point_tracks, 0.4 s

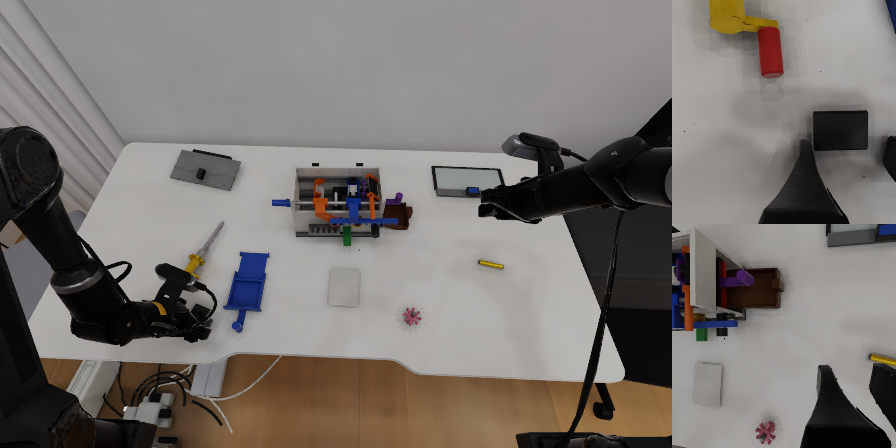R 280 -23 587, -24 16 96, 97 13 22, 29. L -288 193 675, 14 26 96, 92 32 -22, 51. Camera 684, 0 -54 -84
0: (551.9, 194.4, 0.472)
1: (481.3, 209.0, 0.581)
2: (505.0, 212.9, 0.592)
10: (157.0, 319.1, 0.560)
11: (209.9, 324.6, 0.668)
12: (181.2, 311.5, 0.683)

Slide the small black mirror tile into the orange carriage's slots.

0: (551.9, 194.4, 0.472)
1: (481.6, 209.1, 0.581)
2: (504.7, 212.8, 0.592)
10: (157.9, 317.3, 0.563)
11: (201.5, 318.3, 0.675)
12: (190.1, 313.3, 0.681)
